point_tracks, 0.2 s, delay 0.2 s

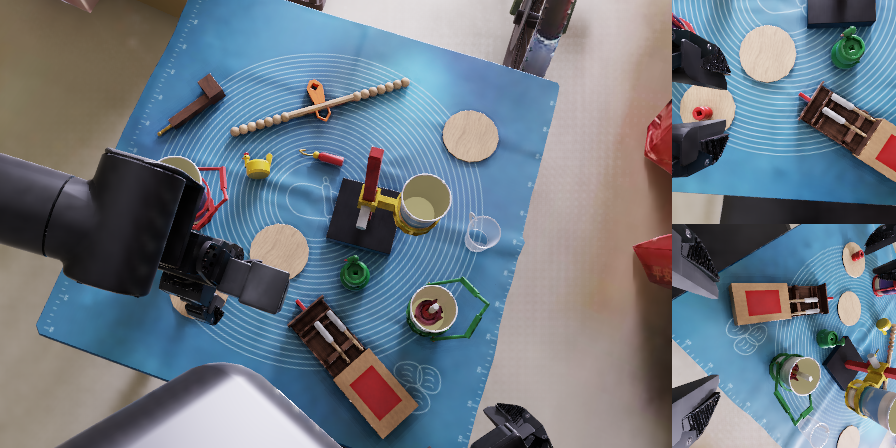R 154 263 796, -29 -26 92, 85 -52 12, 82. L -157 89 866, 9 27 96, -32 92 -23, 35. Camera 941, 0 -28 -96
0: (504.4, 485.7, 0.685)
1: (421.5, 447.5, 0.789)
2: (486.2, 403.7, 0.802)
10: (199.9, 269.8, 0.751)
11: (218.1, 305.5, 0.859)
12: (232.3, 268.7, 0.872)

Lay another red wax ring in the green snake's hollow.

0: (504.3, 485.9, 0.685)
1: (421.5, 447.5, 0.789)
2: (486.2, 403.9, 0.802)
10: (164.9, 266.9, 0.759)
11: (177.7, 301.6, 0.868)
12: (196.9, 266.8, 0.882)
